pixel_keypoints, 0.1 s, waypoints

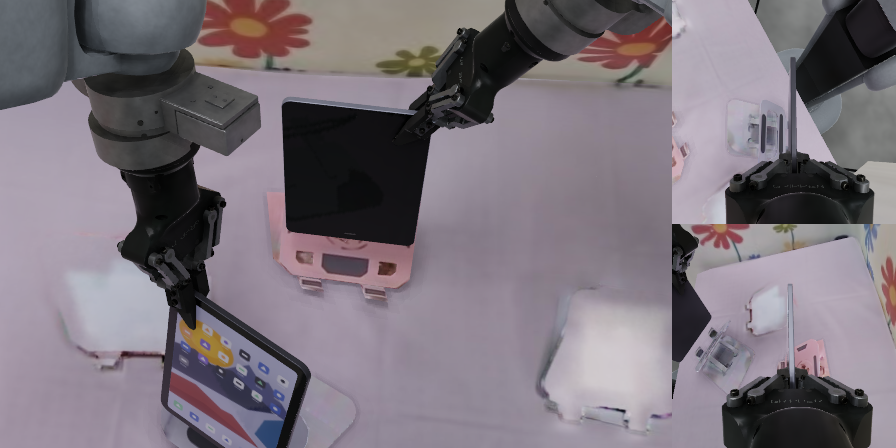R 59 -82 873, -55 42 72, 13 -81 57, 6. L -120 80 805, 7 77 64, -54 57 -63, 6. Camera 1017, 0 -43 -90

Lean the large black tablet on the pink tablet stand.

R649284512562398513564373509 L333496518350667518364645513
